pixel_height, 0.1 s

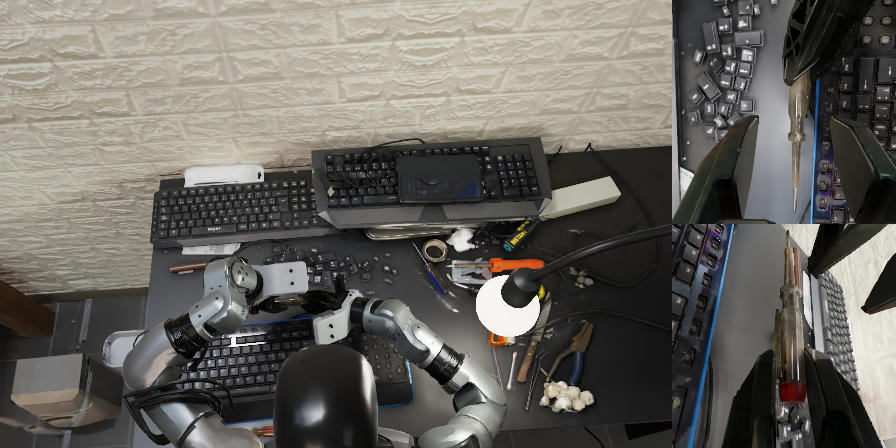R -76 924 344, -87 36 33, -7 -75 65, 13. L -112 882 339, 39 90 18, 10 16 -98, 41. Camera 1014, -2 88 48, 100 2 0

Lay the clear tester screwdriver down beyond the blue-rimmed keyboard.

R306298094500501501487 L284293134501500499499
